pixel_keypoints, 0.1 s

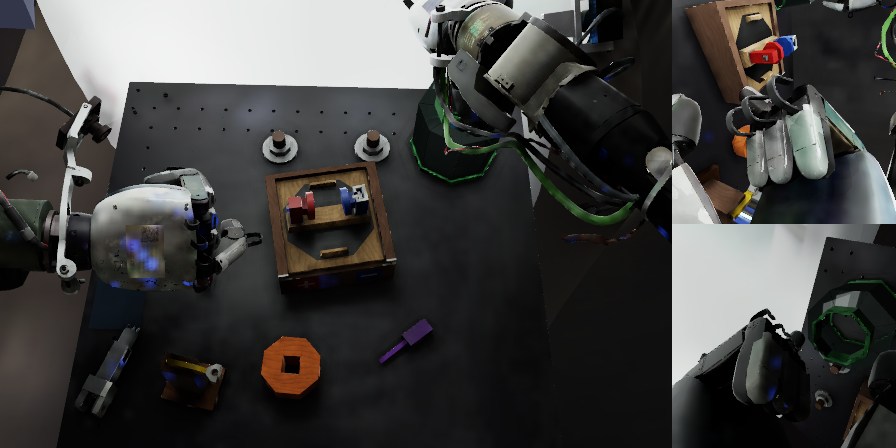R 140 -146 733, -20 50 84, 27 85 -45, 70, tips 37 120 69, 41 23 77, 23 74 2, 36 73 -13, 47 71 -29. L -132 3 692, 32 20 92, 95 -5 -32, 36, tips 34 -103 78, 32 -39 80, 25 -73 17, 41 -70 5, 56 -67 -8. Camera 701, 0 -46 -89

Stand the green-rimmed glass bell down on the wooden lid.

R677165500615247501647348498t500500500i500501500 L296470511395510505343511510t500501500i500500500
